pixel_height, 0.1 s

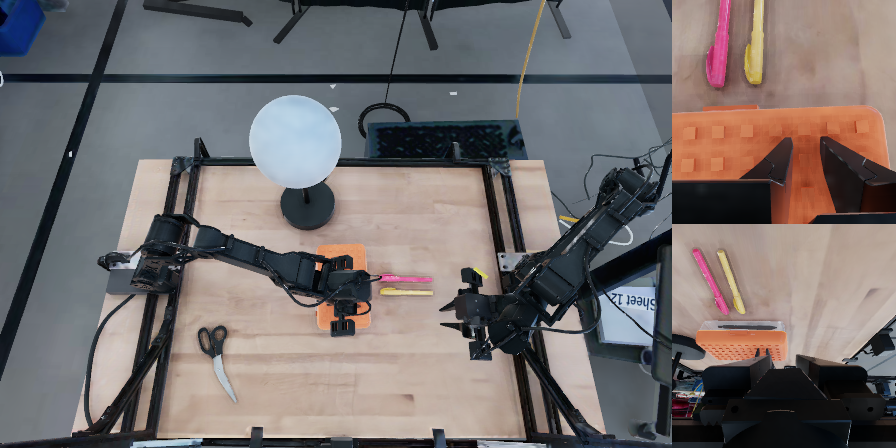R 227 875 180, -68 73 3, -1 3 -100, 25. L 41 958 234, 50 87 1, 1 1 -100, 17. Camera 1033, -1 91 41, 100 1 0

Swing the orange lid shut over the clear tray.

R445317160499500499501 L356302072500500501501
